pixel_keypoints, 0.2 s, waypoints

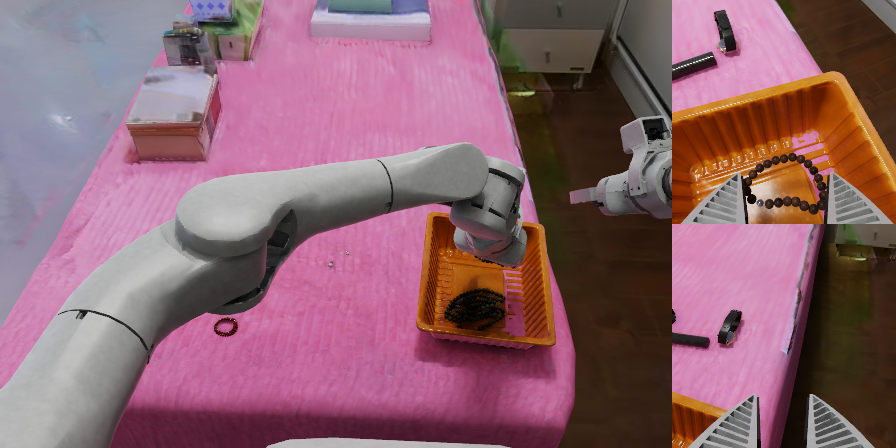R 426 -47 988, -7 3 100, 99 -10 8, 35. L 269 52 1001, 27 26 93, 89 31 -34, 63. Camera 805, -2 -73 -69

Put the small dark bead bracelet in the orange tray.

R790449501733461500766456501 L655529509678565509635544507
